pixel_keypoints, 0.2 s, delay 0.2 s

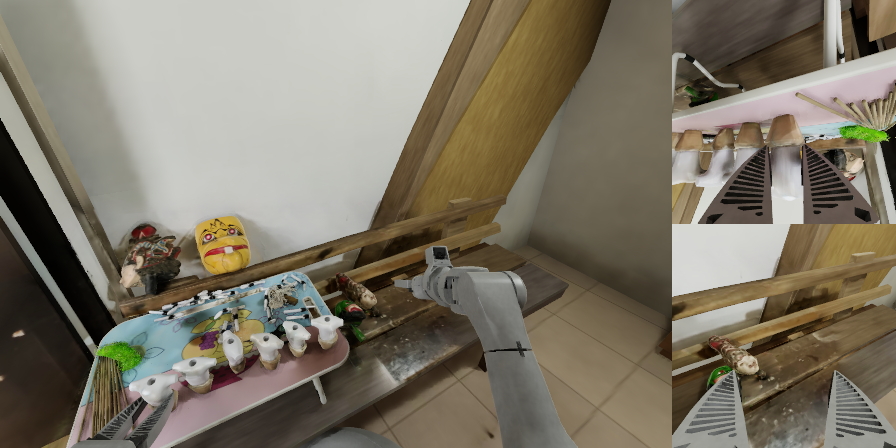R 249 182 831, 0 18 98, 100 1 -1, 119. L -362 359 547, 0 -12 99, -100 0 0, 42. Base. Camera 640, 0 -87 -50

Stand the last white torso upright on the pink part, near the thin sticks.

R594590500558588500603589500 L272850500301764500343764500 B500500500
